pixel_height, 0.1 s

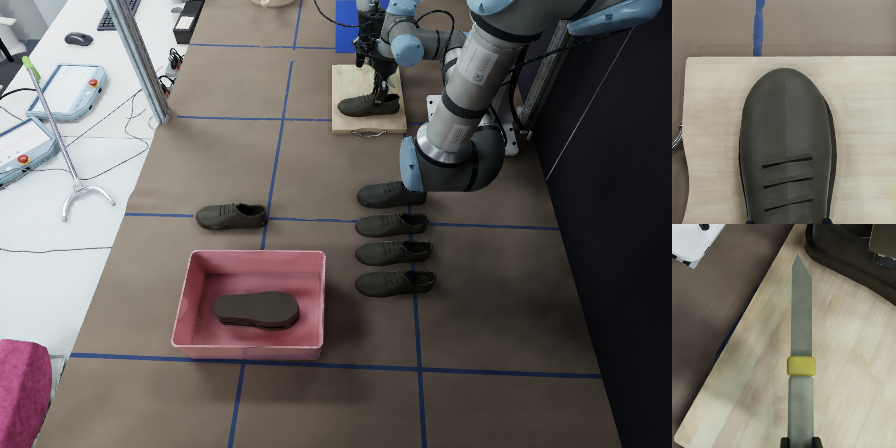R 119 962 1350, 12 97 -21, -90 1 -44, 17. L 122 965 1161, -16 99 0, 0 0 100, 46. Camera 1031, 0 82 57, 100 1 0

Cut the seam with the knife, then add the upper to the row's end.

R368060074498492500483 L376098066500500500460
